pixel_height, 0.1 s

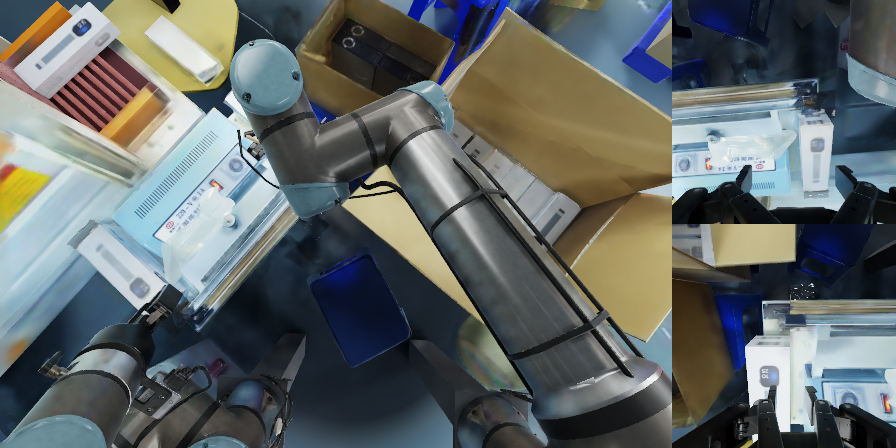R -127 609 261, -15 97 20, -66 5 -75, 34. L -323 530 -69, -31 90 31, -72 0 -70, 88. Camera 780, -2 99 14, 100 2 0

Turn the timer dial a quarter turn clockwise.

R270143151515460500499 L147310250
